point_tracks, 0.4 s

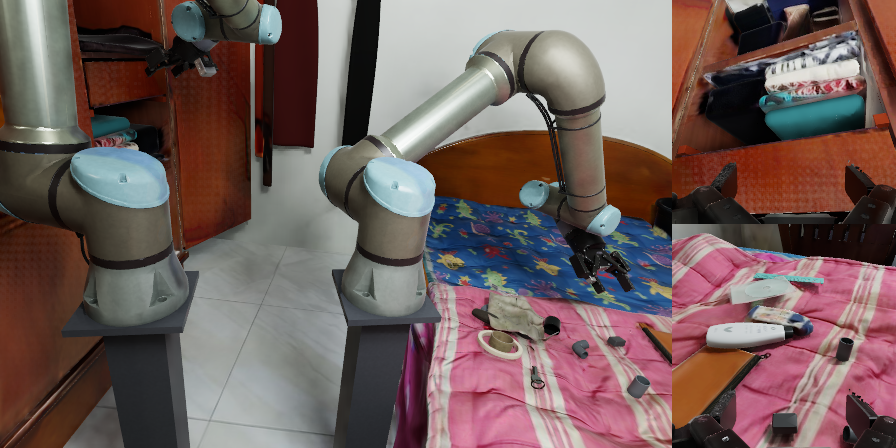R 681 164 937, 18 82 -54, -96 2 -29, 88. L -482 -413 1060, -79 33 51, -41 33 -85, 88. Camera 591, 8 -91 -40
0: (589.7, 249.2, 1.002)
1: (632.1, 290.2, 0.953)
2: (599.2, 293.2, 0.922)
10: (186.4, 49.2, 0.999)
11: (144.3, 73.9, 1.015)
12: (175.6, 74.0, 1.106)

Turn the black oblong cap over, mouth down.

0: (590.0, 248.4, 1.002)
1: (632.5, 289.2, 0.953)
2: (599.6, 292.3, 0.922)
